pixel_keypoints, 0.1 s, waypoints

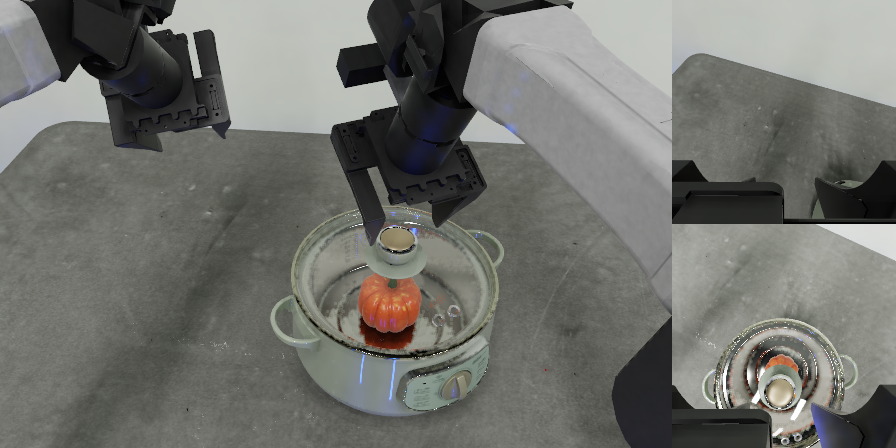R 73 4 564, -15 39 91, 93 -24 26, 74. L -170 -99 630, 2 1 100, 98 -20 -2, 74. Camera 601, 0 -74 -67

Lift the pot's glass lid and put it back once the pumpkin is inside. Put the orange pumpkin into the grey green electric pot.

R612401470529506474611473476 L318340499396360499314386500
